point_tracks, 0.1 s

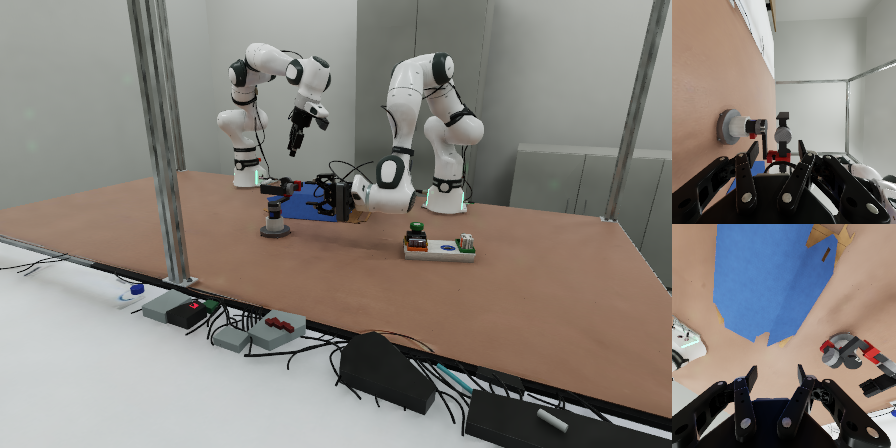R -176 -282 1523, -34 83 43, 20 52 -83, 68. L -95 -105 1314, -94 -10 33, -1 -95 -31, 68. Camera 487, 0 -95 -32
0: (300.4, 122.6, 1.471)
1: (289.8, 147.7, 1.560)
2: (292.2, 155.8, 1.487)
10: (341.4, 195.5, 1.274)
11: (307.4, 180.0, 1.301)
12: (308.3, 205.5, 1.328)

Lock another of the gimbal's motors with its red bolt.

0: (305.0, 127.0, 1.492)
1: (288.9, 152.4, 1.557)
2: (295.7, 158.9, 1.486)
10: (339.1, 194.3, 1.275)
11: (305.6, 178.1, 1.302)
12: (306.1, 203.5, 1.330)
